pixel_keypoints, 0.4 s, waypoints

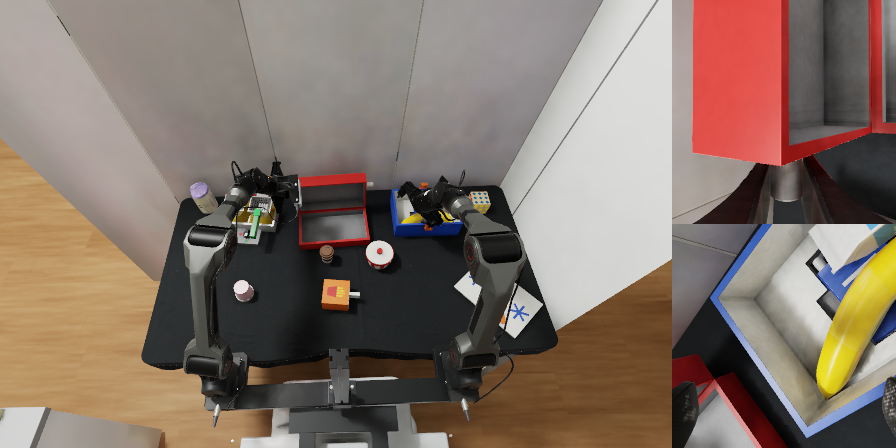R 242 -54 1128, -21 10 97, 69 72 7, 99. L -153 -111 1180, 36 2 93, 8 99 -6, 16. Camera 1042, -3 -55 -83

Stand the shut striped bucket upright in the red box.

R577525464544500456579522477 L435443500455454500454446500
